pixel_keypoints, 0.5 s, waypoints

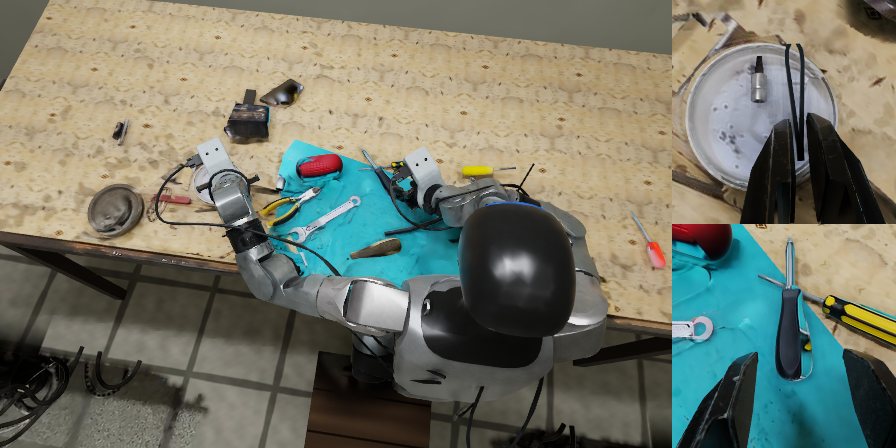R 138 -84 892, -41 -32 85, 84 -51 21, 46. L -233 -102 928, -29 -29 91, 89 -44 14, 6. Camera 860, 0 -38 -92

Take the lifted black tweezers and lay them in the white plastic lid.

R602463502552451500580425502 L394447500393428500385434500
